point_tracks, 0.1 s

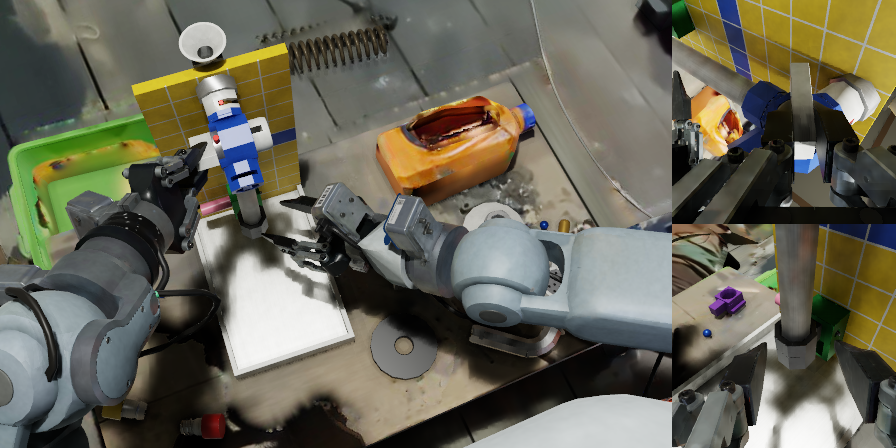R -69 -4 942, -78 -17 60, 45 -83 34, 46. L -133 -70 778, 24 -56 79, -19 -83 -52, 12. Camera 984, 0 -38 -92
0: (357.7, 239.1, 0.870)
1: (265.2, 243.5, 0.931)
2: (291.0, 198.1, 0.953)
10: (150.2, 220.5, 0.683)
11: (197.7, 139.1, 0.769)
12: (206.8, 167.4, 0.786)

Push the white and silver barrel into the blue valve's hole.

0: (380.9, 242.6, 0.868)
1: (292.6, 245.2, 0.937)
2: (311.8, 209.9, 0.954)
10: (151.7, 220.3, 0.683)
11: (197.2, 133.5, 0.766)
12: (209.7, 172.4, 0.789)
